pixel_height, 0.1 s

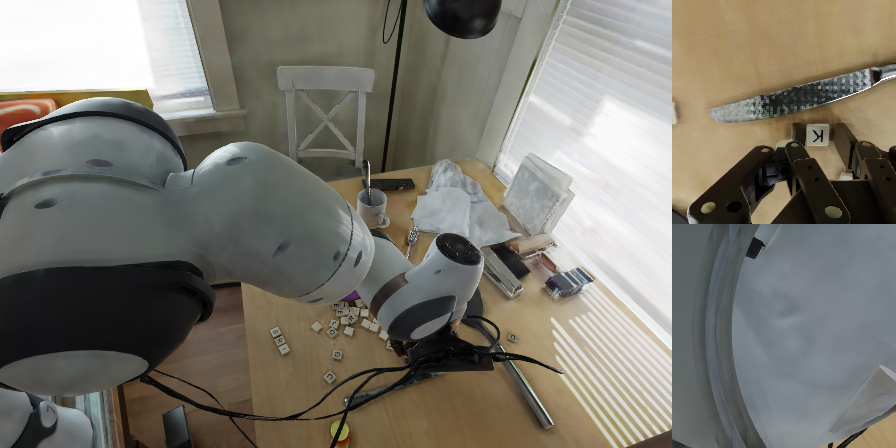R 182 711 327, 0 100 0, -100 0 -5, 33. Camera 723, 1 70 72, 100 -1 0

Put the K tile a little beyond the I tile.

R417357012500500500496
